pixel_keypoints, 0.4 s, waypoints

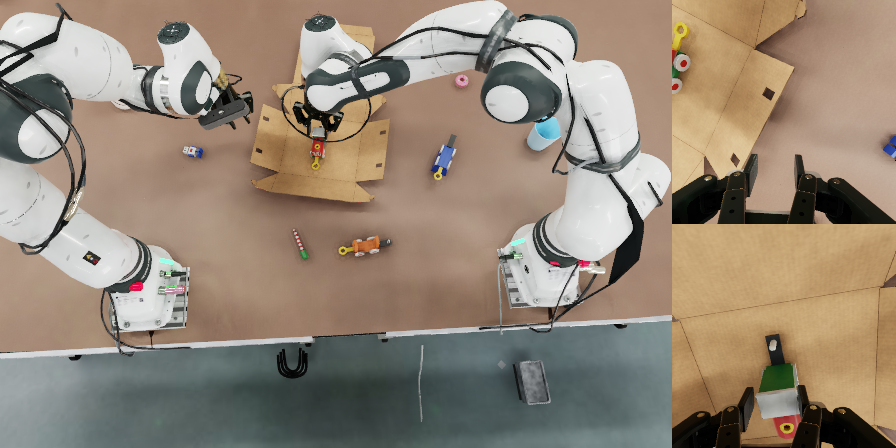R -53 -262 1222, -5 50 87, 96 25 -9, 47. L -269 -287 1191, 17 29 94, -93 35 6, 40. Camera 1139, -1 -31 -95

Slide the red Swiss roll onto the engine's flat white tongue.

R486319494474359497499368495 L371281529384334517400320520
